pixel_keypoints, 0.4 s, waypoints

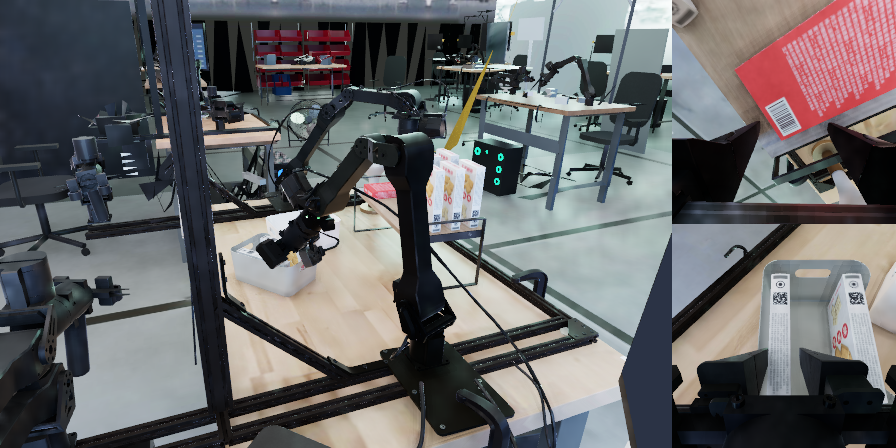R -150 81 1086, -58 55 60, 52 -32 79, 33. L 213 -128 1378, 1 93 37, -97 -9 25, 78. Camera 572, 0 -93 -38

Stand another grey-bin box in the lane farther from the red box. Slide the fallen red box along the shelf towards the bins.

R465521507433564511443555502 L565383492546440492581443493
